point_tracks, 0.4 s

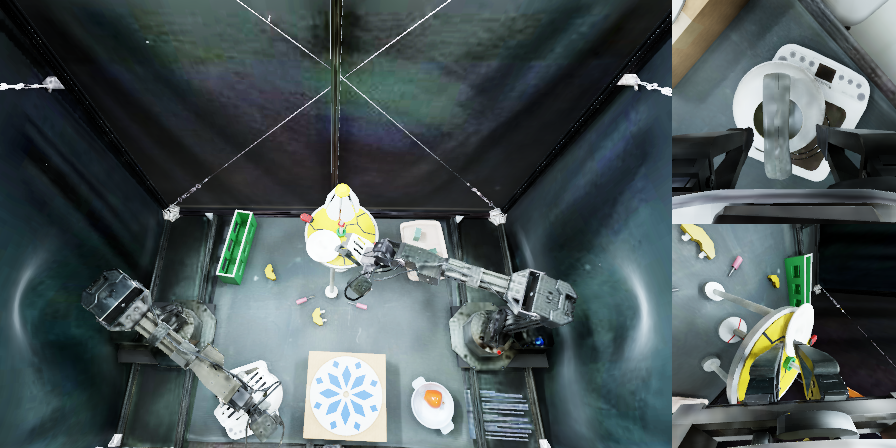R 12 75 1076, -71 3 71, -61 -54 -59, 13. L -217 449 996, 5 50 87, -73 61 -31, 51. Camera 1250, 1 -43 -90
0: (373.3, 251.4, 0.991)
1: (343.6, 253.4, 1.086)
2: (336.7, 247.6, 1.067)
10: (240.5, 390.7, 0.892)
11: (241.7, 406.4, 0.985)
12: (263.4, 386.0, 1.007)

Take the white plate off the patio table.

0: (373.2, 252.3, 0.993)
1: (342.3, 253.2, 1.083)
2: (338.0, 249.7, 1.071)
10: (240.5, 390.7, 0.892)
11: (248.2, 400.3, 0.991)
12: (257.1, 391.9, 1.000)
